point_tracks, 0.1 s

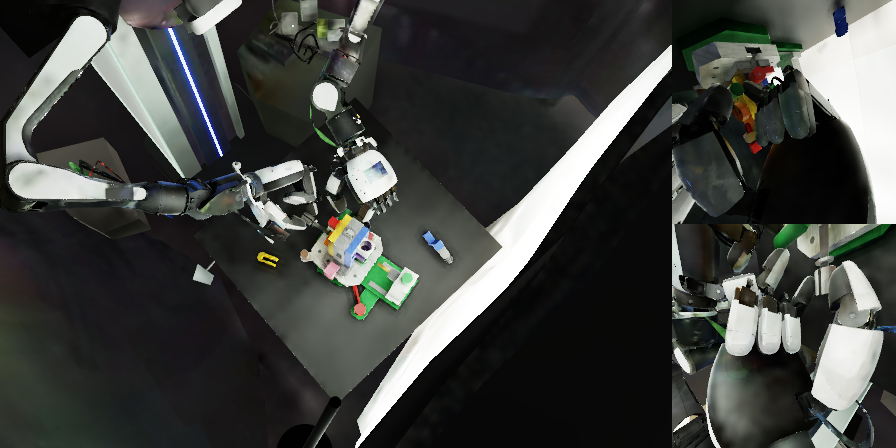R -60 -14 1220, 28 50 82, -65 73 -22, 16, tips 37 94 68, 39 51 73, 22 74 5, 36 74 -9, 47 74 -25. L 22 -23 1224, -52 81 29, 81 57 -15, 13, tips 43 -90 73, 42 -49 75, 28 -73 16, 41 -70 3, 56 -67 -11. Camera 1244, 0 -27 -96
0: (286.6, 185.3, 1.121)
1: (312.6, 211.1, 1.224)
2: (301.1, 223.8, 1.216)
3: (0.037, 0.094, 0.068)
4: (0.039, 0.051, 0.073)
5: (0.022, 0.074, 0.005)
6: (0.036, 0.074, -0.009)
7: (0.047, 0.074, -0.025)
10: (378.1, 164.5, 1.190)
11: (353.2, 217.4, 1.222)
12: (340.4, 208.4, 1.226)
13: (0.043, -0.090, 0.073)
14: (0.042, -0.049, 0.075)
15: (0.028, -0.073, 0.016)
16: (0.041, -0.070, 0.003)
17: (0.056, -0.067, -0.011)

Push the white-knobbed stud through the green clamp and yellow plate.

0: (288.2, 186.3, 1.121)
1: (311.5, 215.0, 1.221)
2: (305.1, 222.1, 1.217)
10: (378.1, 164.5, 1.189)
11: (350.7, 215.7, 1.222)
12: (342.9, 210.2, 1.225)
13: (0.044, -0.091, 0.073)
